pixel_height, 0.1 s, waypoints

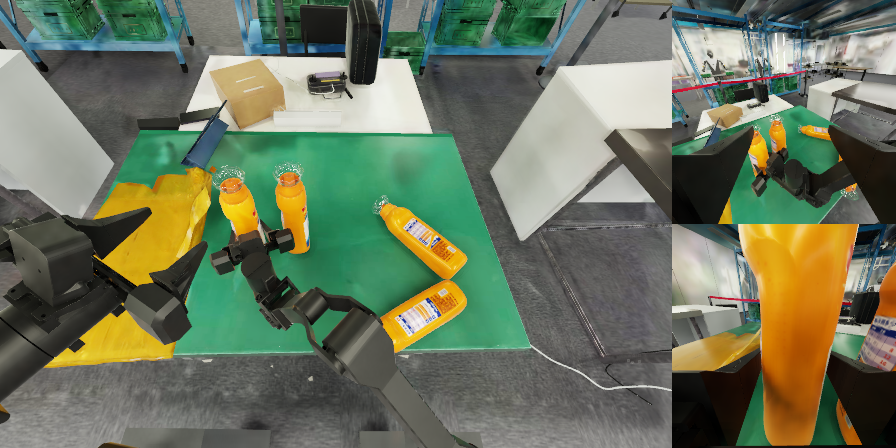R -196 620 408, -40 5 92, 92 -1 40, 60. L -183 301 190, 49 17 86, 87 2 -50, 86. Camera 762, 3 82 57, 100 -3 0

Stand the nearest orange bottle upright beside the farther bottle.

R248232127500501500459 L169233461499500501500
